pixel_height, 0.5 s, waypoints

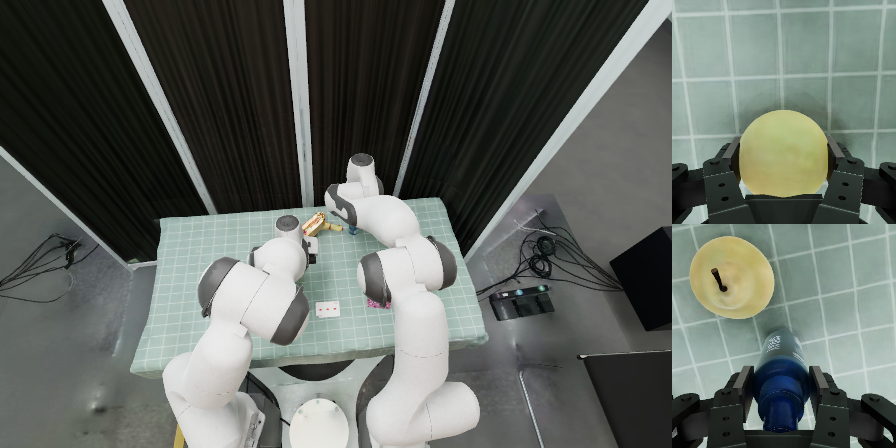R 96 1160 767, 0 100 0, -10 0 -99, 37. L -126 1228 578, 1 100 1, 7 1 -100, 52. Camera 1265, 2 84 54, 100 -2 0

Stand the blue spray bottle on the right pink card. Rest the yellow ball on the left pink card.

R356212144500500500463 L295265076500500500460
